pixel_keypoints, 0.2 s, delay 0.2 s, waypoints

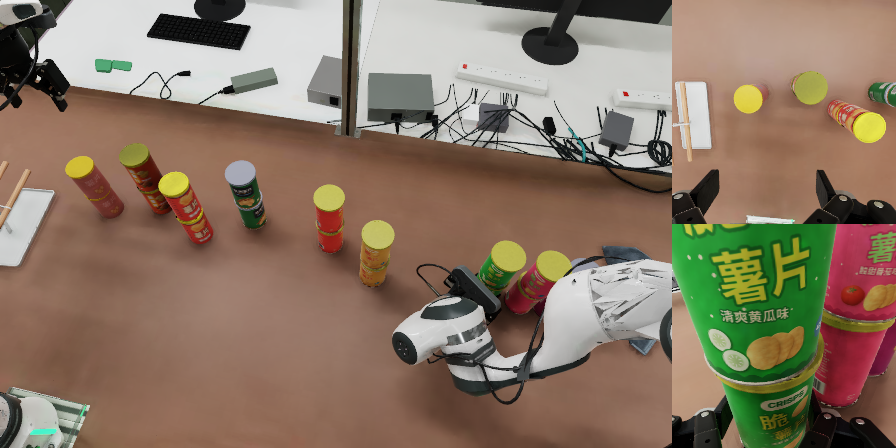R 372 155 1116, 69 -25 67, 62 69 -38, 66. L -567 -224 869, -1 56 83, 99 10 -5, 88. Camera 1083, 0 -50 -86

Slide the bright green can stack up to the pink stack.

R628622498645587492659609504
